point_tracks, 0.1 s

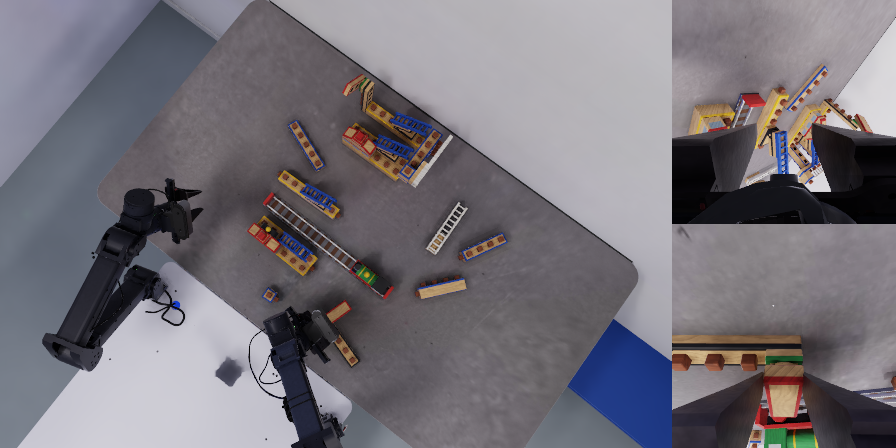R -40 270 1456, 43 -19 89, -59 -80 11, 31. L -348 -57 1365, 61 -36 70, 6 -86 -50, 45. Camera 1526, -1 -13 -99
0: (299.2, 341.5, 1.350)
1: (326.5, 332.4, 1.453)
2: (315.4, 316.7, 1.459)
10: (157.7, 218.2, 1.281)
11: (196.9, 189.7, 1.349)
12: (198.6, 212.4, 1.381)

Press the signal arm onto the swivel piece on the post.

0: (299.4, 341.3, 1.350)
1: (328.0, 334.4, 1.453)
2: (314.0, 314.6, 1.460)
10: (157.7, 218.2, 1.281)
11: (196.9, 189.7, 1.349)
12: (198.6, 212.5, 1.381)
